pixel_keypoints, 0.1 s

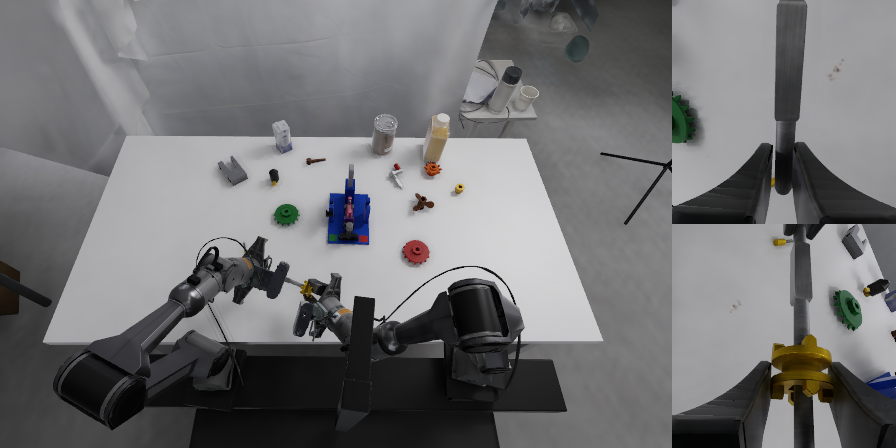R -61 160 885, -52 -37 77, 31 -92 -23, 33. L -183 112 900, 17 9 98, -36 93 -3, 10. Camera 927, 2 -52 -85

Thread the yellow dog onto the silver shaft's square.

R497636503471601498473589507 L406570500426573500428562500
